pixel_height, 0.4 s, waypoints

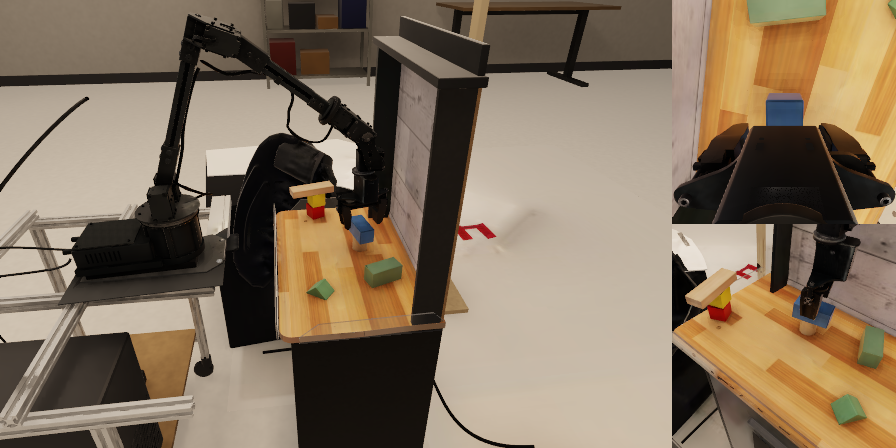R 48 397 702, 0 100 -1, -93 0 -36, 52. Camera 466, 0 50 86, 100 0 0

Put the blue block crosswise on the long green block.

R361226051500499501466
